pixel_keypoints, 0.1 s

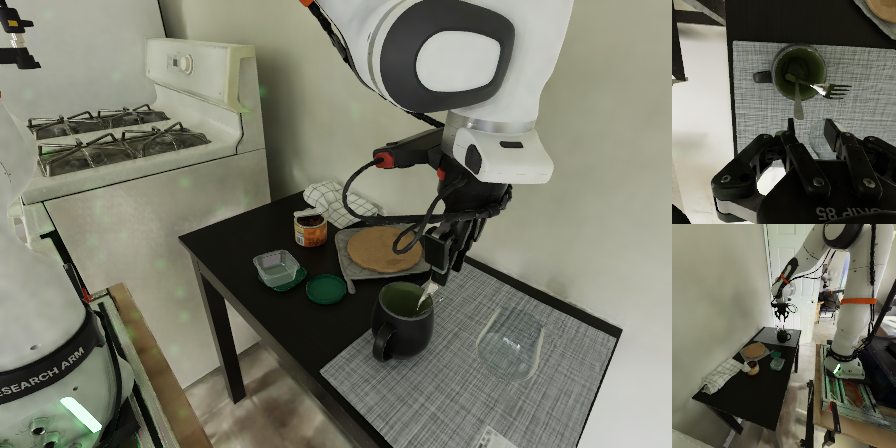R 158 65 467, -4 85 52, 70 -35 62, 40. Camera 497, 1 -86 -52

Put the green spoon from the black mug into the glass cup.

R630450493599582485621554492
